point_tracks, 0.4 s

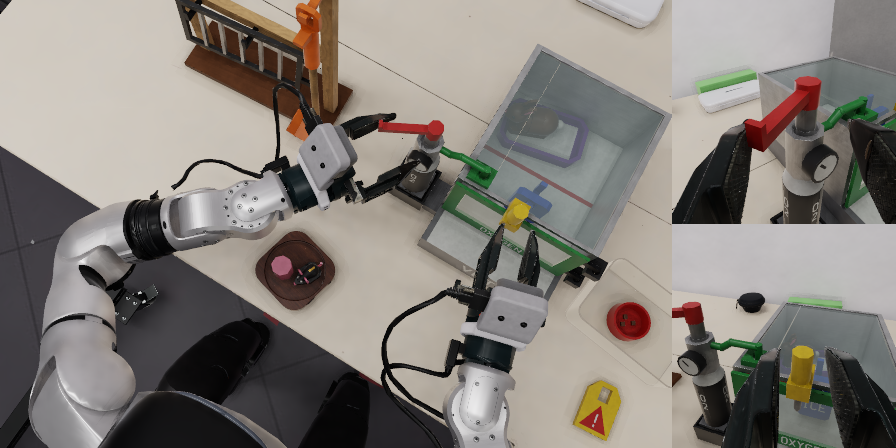R 183 15 636, 29 -93 24, 96 27 -11, 27. L 68 -90 686, 90 -43 11, 44 87 -20, 55. Camera 849, 0 -24 -97
0: (488.2, 353.4, 0.608)
1: (492.5, 232.3, 0.639)
2: (537.8, 244.7, 0.634)
10: (299.2, 188.4, 0.672)
11: (413.6, 171.6, 0.678)
12: (382.3, 114.2, 0.693)

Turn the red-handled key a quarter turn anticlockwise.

0: (488.2, 353.4, 0.608)
1: (492.0, 232.1, 0.639)
2: (538.4, 244.7, 0.633)
10: (312.1, 234.1, 0.654)
11: (425.3, 199.9, 0.663)
12: (384.5, 145.6, 0.678)
